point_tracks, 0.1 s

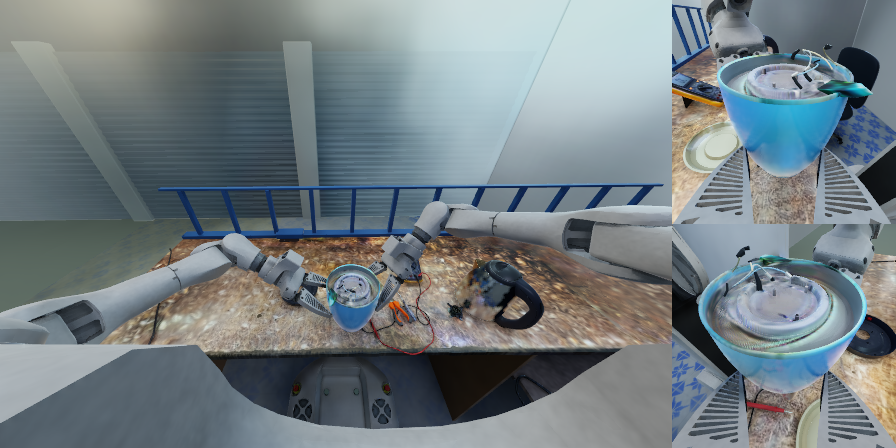R 103 231 616, -64 76 10, -45 -47 76, 99. L -15 243 602, 85 50 16, -15 53 -84, 93. Base. Camera 656, 0 -84 -54
0: (392.0, 267.4, 0.604)
1: (378.9, 309.4, 0.571)
2: (357.7, 281.7, 0.661)
10: (298.4, 282.8, 0.583)
11: (328.1, 316.2, 0.555)
12: (334.3, 285.7, 0.649)
base: (0.000, 0.000, 0.000)

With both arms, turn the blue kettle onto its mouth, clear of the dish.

0: (390.8, 266.6, 0.602)
1: (376.8, 308.0, 0.570)
2: (356.4, 281.1, 0.656)
10: (299.6, 281.1, 0.582)
11: (329.9, 313.6, 0.555)
12: (335.6, 283.9, 0.647)
base: (0.000, 0.007, -0.019)
